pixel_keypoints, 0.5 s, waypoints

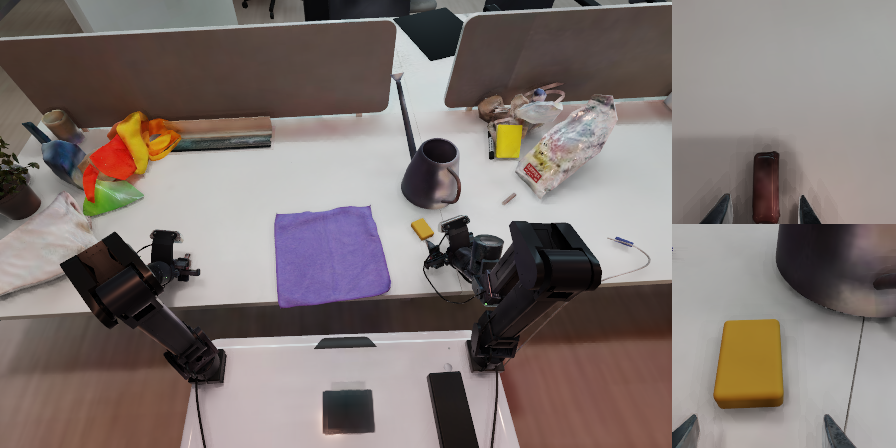R 277 43 954, -32 -41 85, 92 -32 20, 58. L -415 105 955, 11 -14 98, 99 9 -10, 31. Camera 847, -3 -57 -82

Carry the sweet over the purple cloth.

R637559465591533463619515468 L322578504352560505345559502
